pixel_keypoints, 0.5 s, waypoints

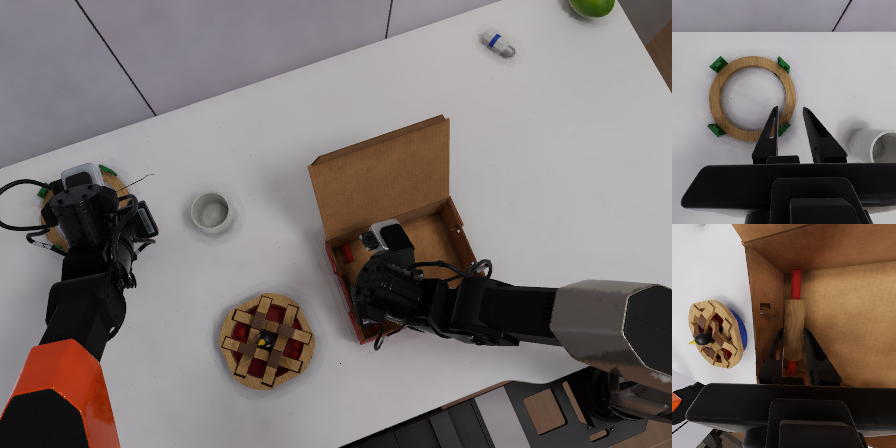R 40 94 818, -44 -4 90, 88 -22 42, 25. L -318 -23 834, -23 -42 88, 94 -33 9, 32. Camera 843, 0 -26 -97

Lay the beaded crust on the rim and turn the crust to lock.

R574617504513605503543591505 L276531500303467500267485500
